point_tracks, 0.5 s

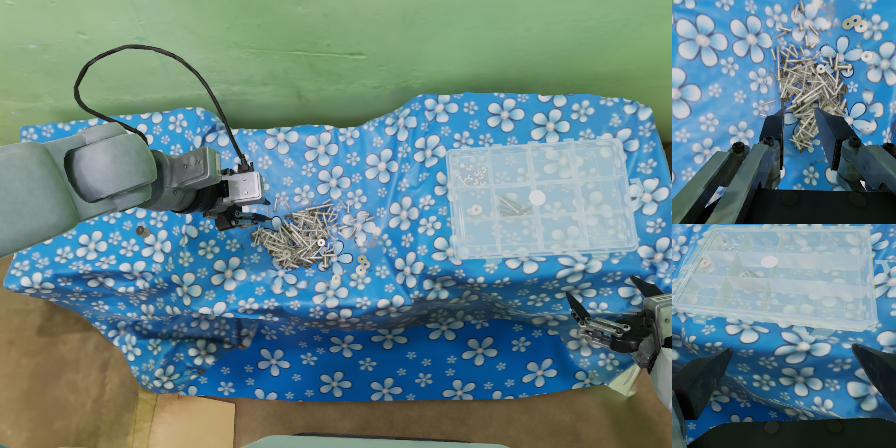R 402 93 742, -15 -55 82, 97 -24 2, 101. L -116 -22 811, 48 14 87, 14 96 -23, 26. Camera 873, -9 -31 -95
0: (652.4, 343.4, 0.644)
1: (560.4, 294.0, 0.741)
2: (636.6, 274.9, 0.744)
10: (216.8, 197.7, 0.707)
11: (267.9, 224.4, 0.805)
12: (265.1, 197.9, 0.816)

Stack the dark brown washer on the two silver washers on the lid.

10: (162.8, 194.5, 0.715)
11: (219.4, 223.2, 0.813)
12: (218.8, 196.4, 0.823)
